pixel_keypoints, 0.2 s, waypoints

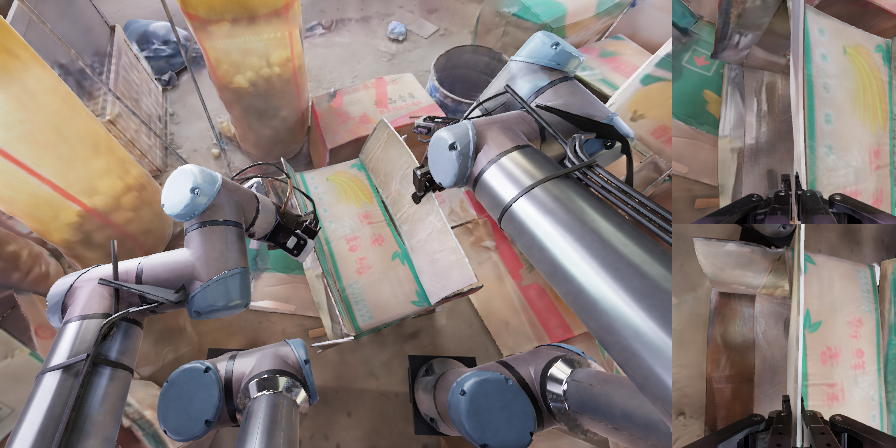R 181 -60 600, -35 54 77, -88 9 -46, 5. L -59 32 620, 43 24 87, 84 -47 -28, 6. Camera 945, -1 -42 -91

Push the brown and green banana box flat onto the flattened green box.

R611398499579459496574460501 L442517477477529488470536483
